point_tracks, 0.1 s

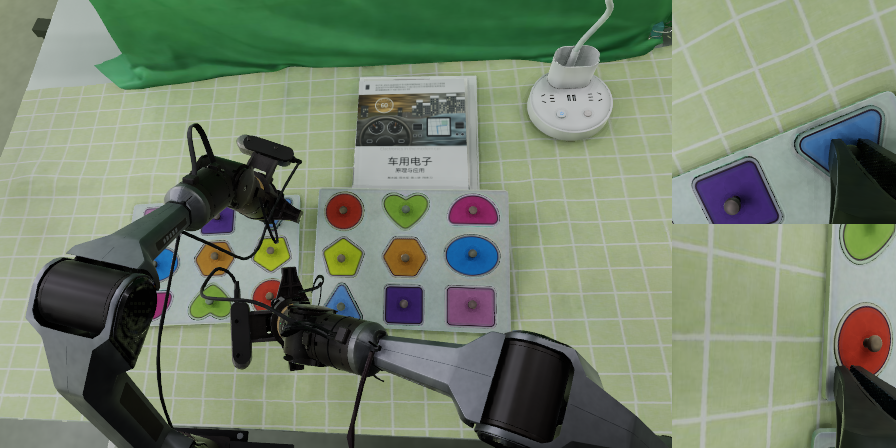R -78 136 852, -22 5 98, -8 -100 3, 4. L -110 -28 927, 16 13 98, 91 36 -19, 12. Camera 837, -12 -41 -90
0: (296.8, 321.4, 0.735)
1: (286.1, 319.5, 0.852)
2: (284.9, 304.0, 0.853)
10: (248.2, 194.3, 0.809)
11: (278.9, 210.5, 0.924)
12: (262.0, 203.9, 0.930)

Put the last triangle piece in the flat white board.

0: (299.2, 323.5, 0.742)
1: (290.6, 322.5, 0.859)
2: (289.4, 306.9, 0.860)
10: (249.5, 194.2, 0.811)
11: (290.3, 214.3, 0.922)
12: (253.3, 199.8, 0.935)
